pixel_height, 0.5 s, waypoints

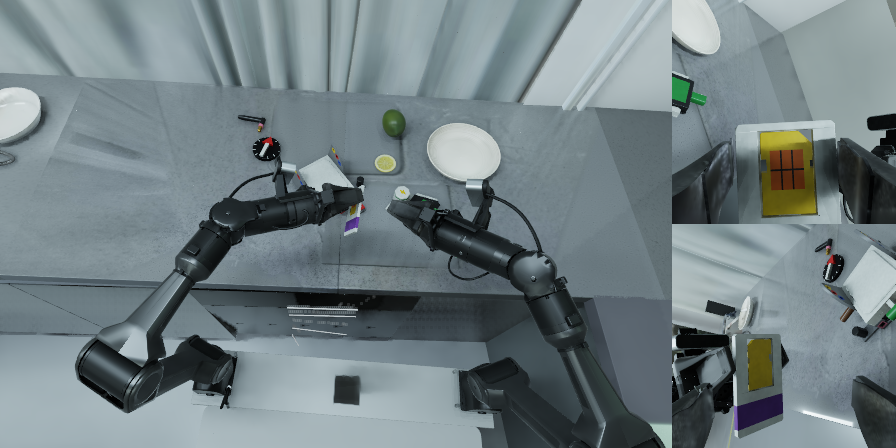R 124 593 334, -75 30 59, 46 88 13, 76. L 32 603 371, 92 20 33, 30 -90 -32, 53. Camera 873, 1 88 47, 100 -1 0

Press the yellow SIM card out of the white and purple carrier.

R370203342486487547494 L336171352478473459460
